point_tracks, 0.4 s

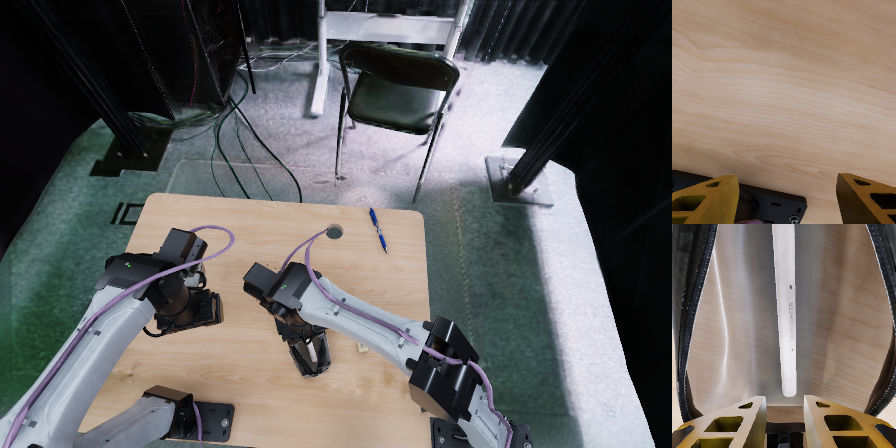R -65 233 730, 0 56 83, 94 -27 18, 19. L -276 194 684, -3 49 87, 97 -18 13, 50. Camera 828, 2 -50 -87
0: (300.8, 313.5, 0.630)
1: (297.0, 335.4, 0.726)
2: (314.4, 329.4, 0.733)
10: (176.6, 302.5, 0.580)
11: (217.1, 316.1, 0.689)
12: (181.3, 323.8, 0.680)

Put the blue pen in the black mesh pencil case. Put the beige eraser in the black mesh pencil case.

0: (301.5, 309.0, 0.612)
1: (297.1, 331.1, 0.709)
2: (315.0, 325.0, 0.716)
10: (176.4, 302.6, 0.580)
11: (217.1, 316.2, 0.689)
12: (181.1, 323.9, 0.679)
